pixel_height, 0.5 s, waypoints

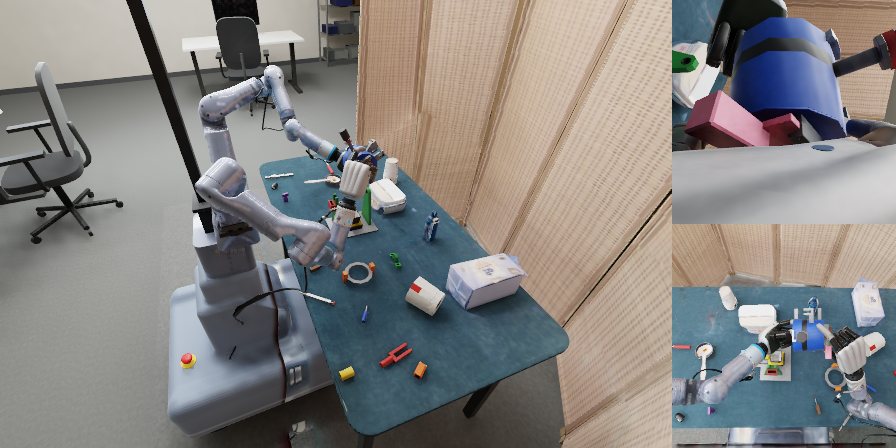R 83 511 883, 26 19 94, 0 -98 20, 95, tips -14 83 132, -23 165 133, -28 82 82, -48 88 81, -64 89 70. L 105 545 948, 38 -40 -84, 83 55 11, 2, tips -18 111 96, -2 118 131, 8 89 66, 27 85 67, 45 85 61. Camera 873, -1 65 76, 100 1 0

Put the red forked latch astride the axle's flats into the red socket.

R368173364500500500507 L368166328499500499498t500500500
